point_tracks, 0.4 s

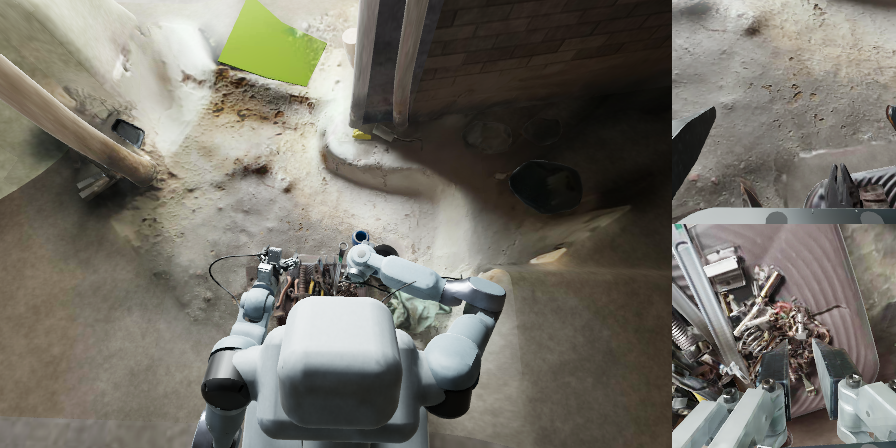R 66 229 1387, -4 41 91, 93 36 -12, 17. L -194 86 1357, 14 -53 84, 98 17 -5, 101. Camera 1533, 0 -35 -94
0: (356.7, 276.0, 1.278)
1: (349.1, 283.3, 1.389)
2: (358.3, 287.0, 1.385)
10: (274.0, 268.0, 1.256)
11: (299.4, 250.4, 1.354)
12: (267.0, 244.5, 1.360)

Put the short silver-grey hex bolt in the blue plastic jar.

0: (357.2, 275.8, 1.283)
1: (349.9, 283.2, 1.394)
2: (358.8, 286.8, 1.389)
